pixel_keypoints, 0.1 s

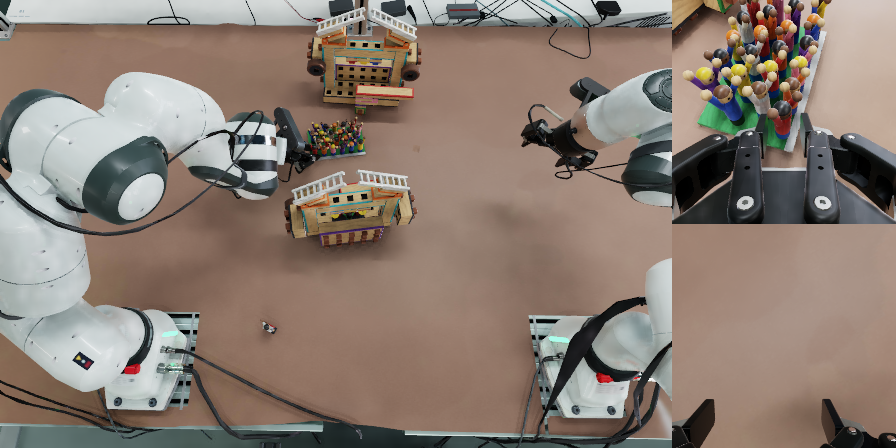R 478 -165 945, -4 8 100, 85 52 -1, 88. L -64 -201 1142, 66 -6 75, 41 86 -30, 31. Camera 1044, -1 -33 -95

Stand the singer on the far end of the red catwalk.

R734374500 L445388498480402500474384497
